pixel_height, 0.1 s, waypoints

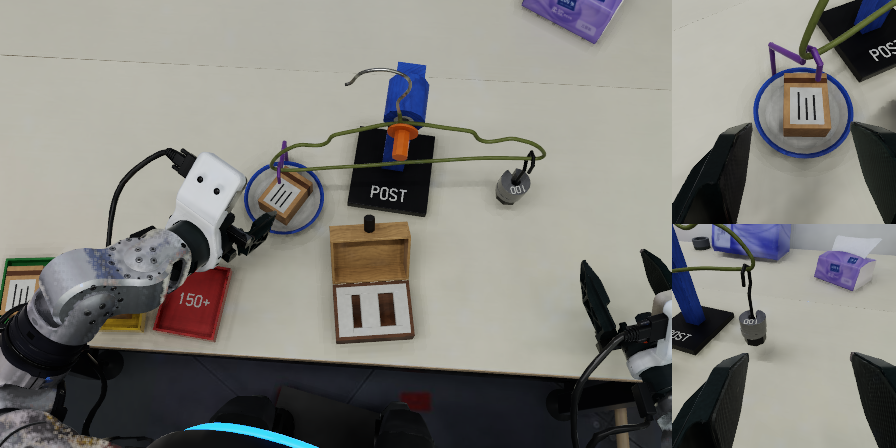R 282 581 174, -18 21 96, 98 0 18, 59. L -98 619 259, 44 61 66, 83 0 -55, 57. Camera 712, 0 94 35, 100 0 0

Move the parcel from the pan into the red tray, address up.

R618266132499500500501 L244208097499500500501
